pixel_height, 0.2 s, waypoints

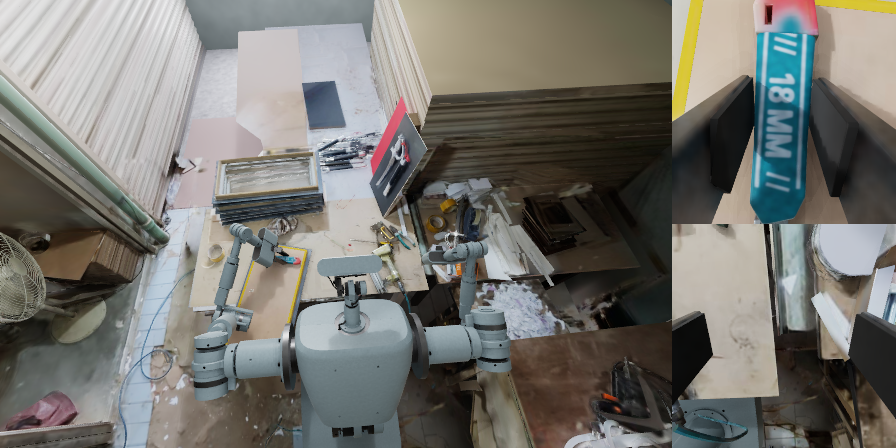R 431 1266 528, -3 96 26, 100 2 2, 88. L -254 1311 565, 50 86 -4, -9 1 -100, 32. Camera 1375, -1 87 50, 100 1 0

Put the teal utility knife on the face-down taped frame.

R433262110500500500500 L285259062500501500522
